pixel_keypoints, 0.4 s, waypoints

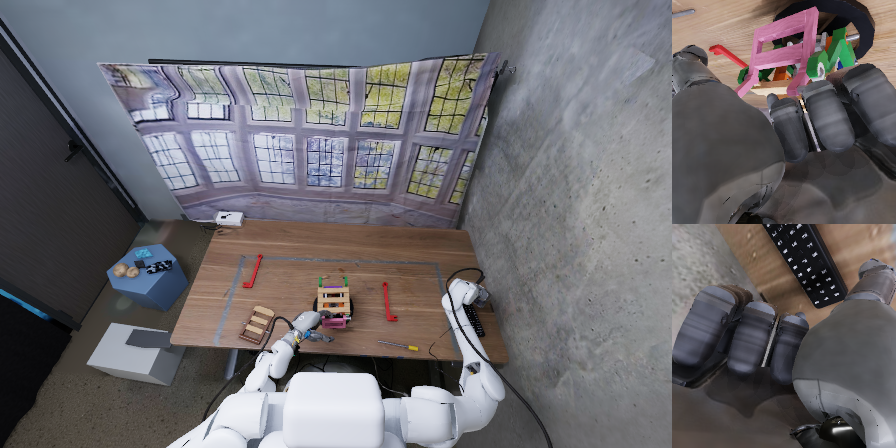R 595 360 1294, 2 82 57, -95 20 -25, 73, tips -63 -128 234, -59 -213 234, -23 -147 130, -4 -151 127, 16 -156 123. L -26 413 1130, 49 54 69, -8 -75 65, 75, tips -78 124 224, -78 213 224, -30 149 127, -9 149 125, 11 154 120. Camera 1293, 1 -65 -76

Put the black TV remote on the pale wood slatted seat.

R646600494648626490626630499t500500500i500500500r500500500 L477642500493637504494677497t500500500i500500500
